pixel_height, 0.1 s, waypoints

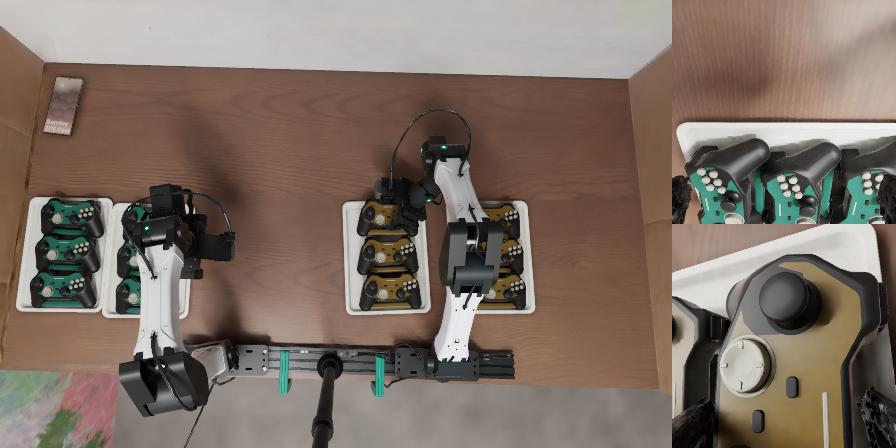R 149 1098 213, -56 76 -32, -3 37 93, 67. L -303 1002 116, -8 100 2, -3 2 -100, 92. Camera 1147, 1 99 17, 100 -1 0

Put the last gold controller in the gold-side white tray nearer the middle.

R388216052499501502460 L194249145499500500500
